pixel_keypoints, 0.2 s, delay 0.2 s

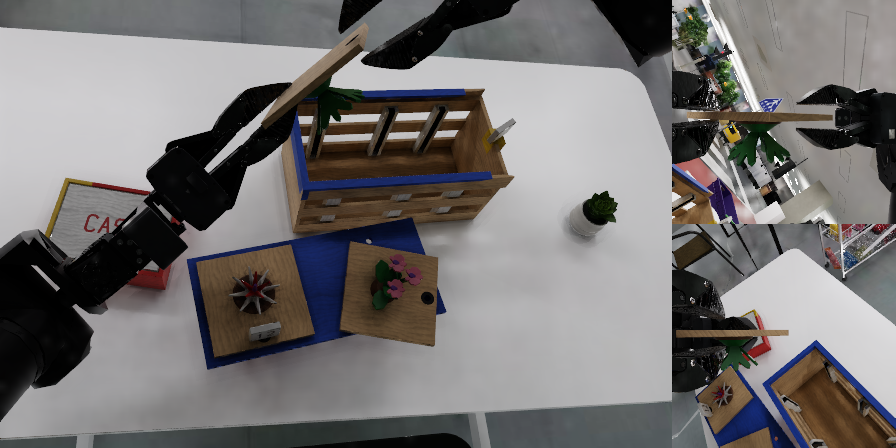R 22 -168 526, -66 27 70, 62 72 31, 29. L -54 -135 608, 71 -69 14, 63 71 31, 7. Camera 735, 17 -44 -88

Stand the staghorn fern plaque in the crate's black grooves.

R626130506514220514527246497 L365425500456321498443299502
